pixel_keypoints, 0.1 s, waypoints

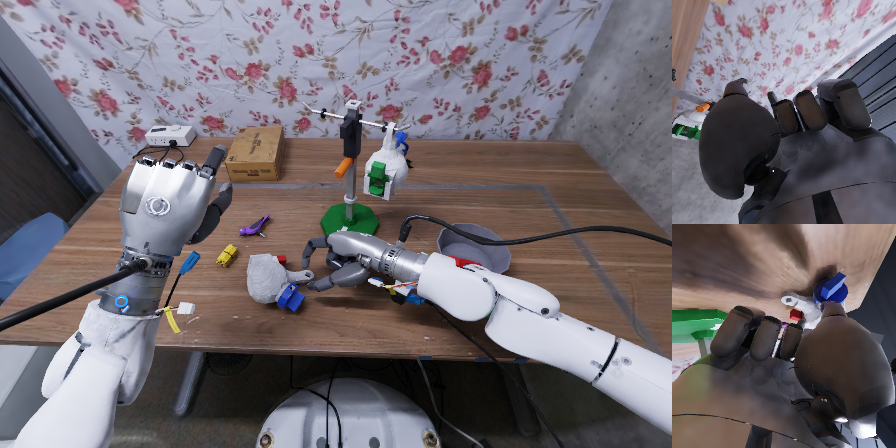R -51 98 565, -71 58 40, 26 74 -62, 35, tips -42 -138 236, -40 -183 236, -13 -138 139, 5 -143 129, 24 -148 124. L -177 -79 453, -1 -47 88, 0 -88 -47, 35, tips -58 145 226, -56 189 226, -25 148 130, -6 152 122, 12 163 111. Camera 538, -1 -69 -73

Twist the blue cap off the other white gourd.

R510500550469542550478577546t500500500i500500500m500500500 L353471500383396497390451502t500500500i500499500
